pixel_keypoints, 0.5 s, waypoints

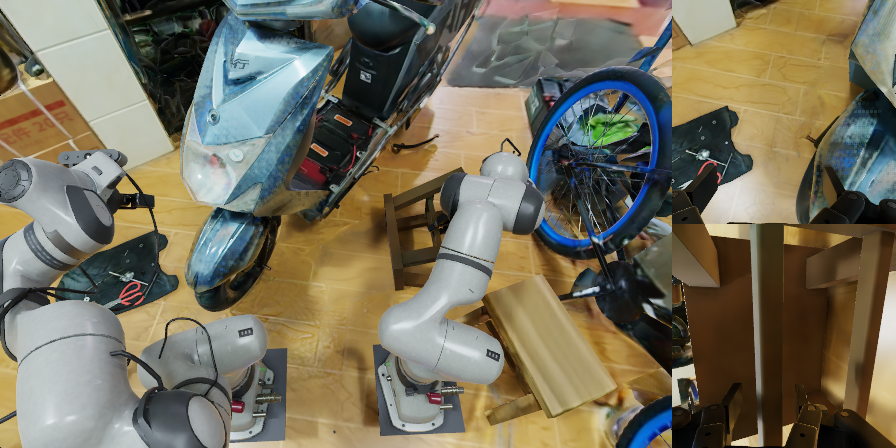R 350 24 1353, -83 40 38, 53 41 74, 48. L -490 -45 908, 0 5 100, 100 -5 0, 88. Camera 1348, 0 -50 -86

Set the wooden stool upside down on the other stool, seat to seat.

R625491503592509514595514492
